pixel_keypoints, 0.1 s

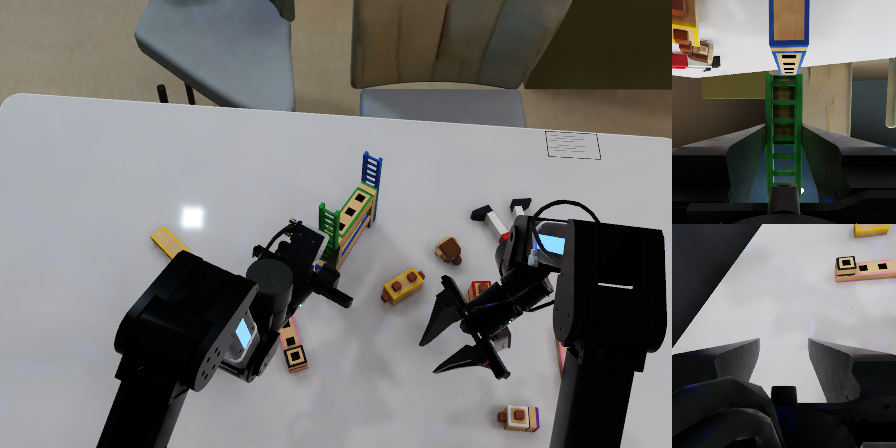R 142 192 937, -69 63 35, -34 -72 61, 46. L -15 39 1007, 49 -53 69, -85 -46 25, 31. Camera 1023, 1 -50 -86

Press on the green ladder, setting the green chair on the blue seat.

R659623500607725498587665501 L450607507484531501496540509
